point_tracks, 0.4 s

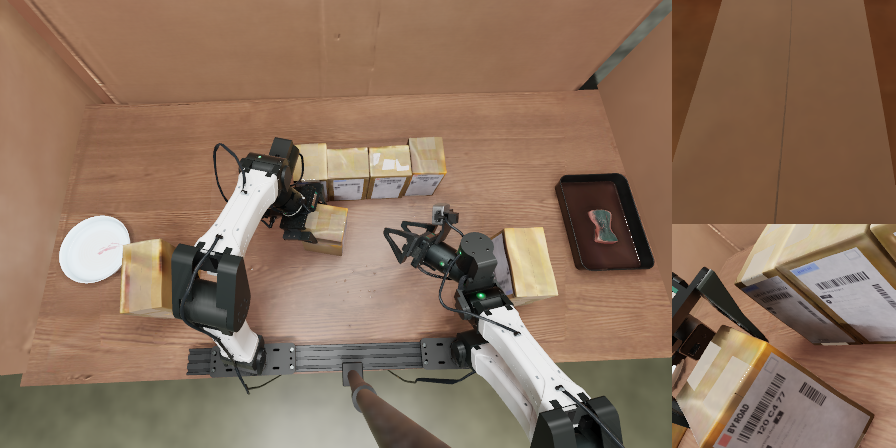R 137 11 770, -74 -50 45, 59 -17 79, 84. L -44 -3 831, 50 40 77, 20 -92 35, 93. Camera 908, -1 -32 -95
0: (444.9, 258.7, 0.717)
1: (386.4, 233.5, 0.729)
2: (407.4, 225.2, 0.811)
10: (287.6, 200.0, 0.739)
11: (322.9, 201.7, 0.851)
12: (312.6, 244.8, 0.811)

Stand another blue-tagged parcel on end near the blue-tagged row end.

0: (465.5, 258.2, 0.657)
1: (401.2, 229.3, 0.697)
2: (434.7, 222.8, 0.768)
10: (270.5, 187.0, 0.698)
11: (310.1, 188.1, 0.809)
12: (298.8, 233.6, 0.775)
